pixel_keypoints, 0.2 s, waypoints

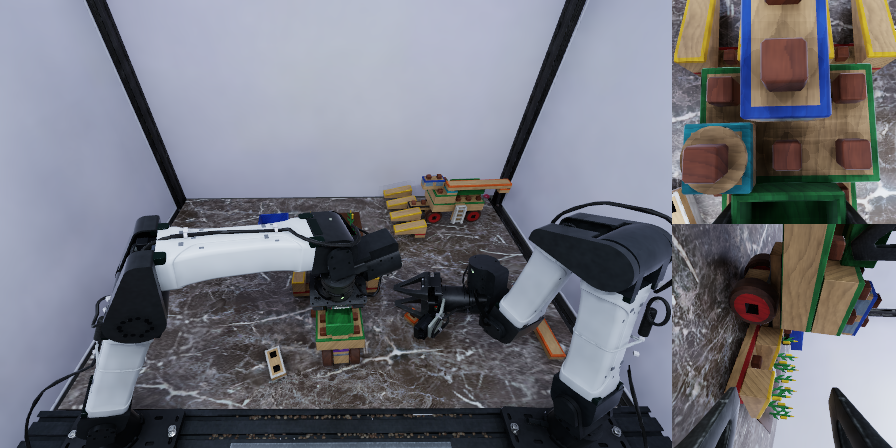R 144 163 697, -96 0 27, -16 -80 -58, 51. L 4 154 636, 0 45 90, 100 -5 2, 52. Camera 660, -1 -76 -65

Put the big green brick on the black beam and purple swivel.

R619612499564623502562589496 L500613478506623488492624490
